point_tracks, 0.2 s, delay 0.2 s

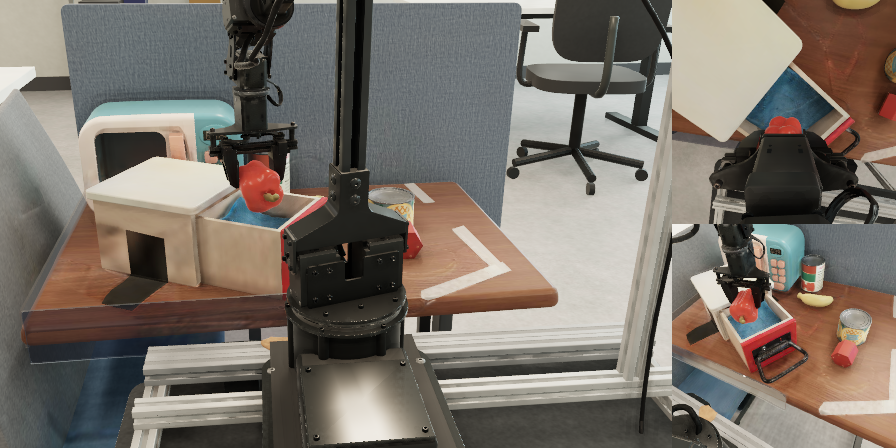R -92 -59 800, 0 92 38, 95 -12 30, 41. Camera 379, 0 -93 -38
0: (250.5, 64.6, 0.755)
1: (228.4, 174.3, 0.791)
2: (280.8, 169.1, 0.809)

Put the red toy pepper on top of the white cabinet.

0: (206.0, 34.8, 0.755)
1: (192.0, 143.7, 0.799)
2: (232.9, 142.5, 0.805)
